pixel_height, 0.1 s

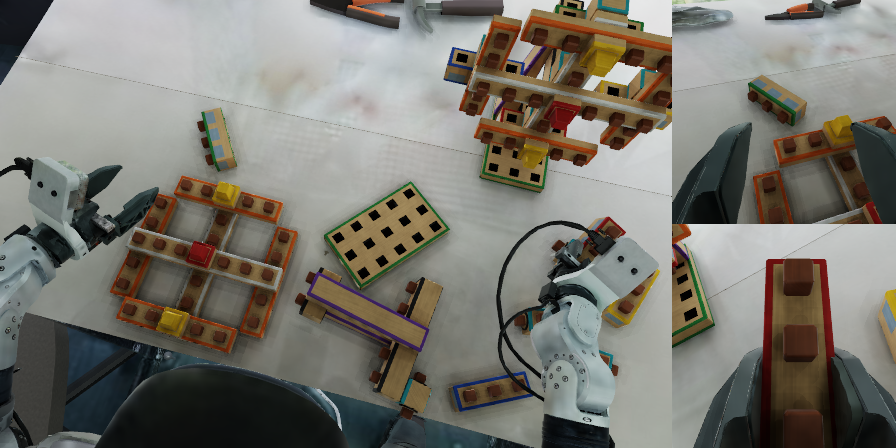R 336 629 216, 50 49 72, 73 22 -65, 31. L -250 543 278, 51 31 80, 85 -1 -53, 56. Camera 687, 0 92 38, 100 0 0

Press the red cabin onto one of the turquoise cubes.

R582253054478500500469 L133182144500500500499
